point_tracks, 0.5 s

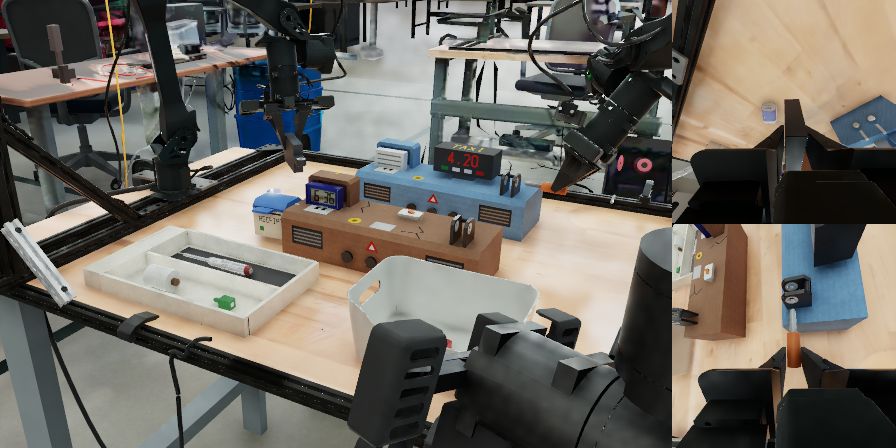R 357 -61 995, -53 75 39, 52 -7 85, 14. L -88 -156 1210, 10 99 5, 97 -10 23, 18. Camera 426, -1 -92 -38
0: (613.4, 124.1, 0.948)
1: (558.0, 185.7, 0.980)
2: (562.5, 185.3, 1.009)
10: (284.4, 81.3, 1.205)
11: (300.2, 142.9, 1.215)
12: (280.9, 144.3, 1.206)

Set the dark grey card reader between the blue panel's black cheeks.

0: (613.4, 124.0, 0.948)
1: (558.9, 185.5, 0.986)
2: (561.6, 185.2, 1.003)
10: (284.9, 72.2, 1.198)
11: (296.8, 134.4, 1.207)
12: (286.6, 135.2, 1.202)
